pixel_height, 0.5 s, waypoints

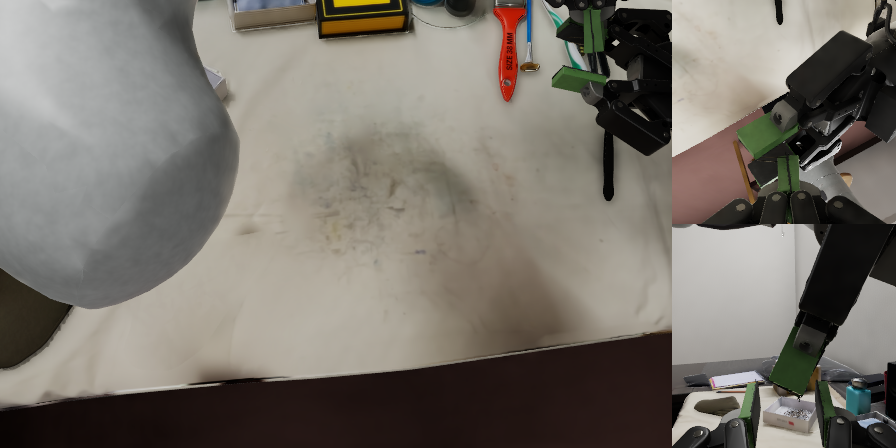R 219 609 424, -95 -27 16, 17 -1 99, 44. L 231 583 427, 26 83 -49, 91 -38 -15, 0. Camera 841, 2 92 39, 100 -2 0

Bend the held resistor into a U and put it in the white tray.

R574051232500501501499 L596034258500500500499
